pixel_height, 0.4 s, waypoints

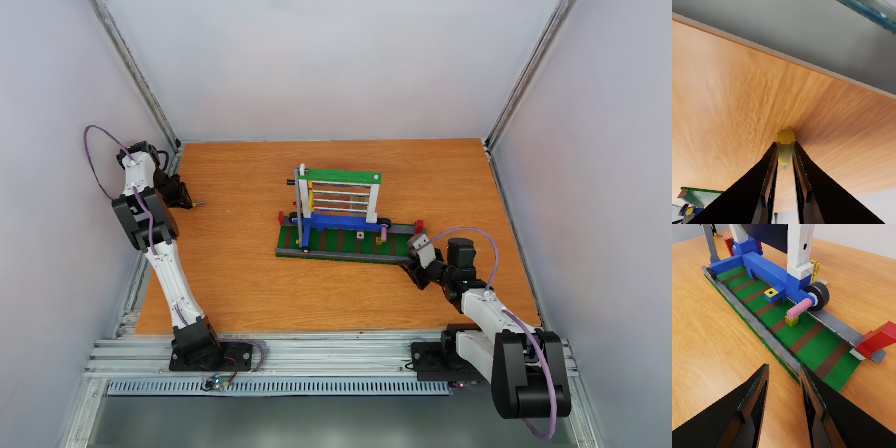R 197 882 419, -57 58 59, 72 1 69, 31. L -478 926 639, 25 97 7, -32 1 95, 14. Camera 944, 0 85 52, 100 0 0

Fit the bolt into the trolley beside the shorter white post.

R406260063500500500500 L188200042499500499486
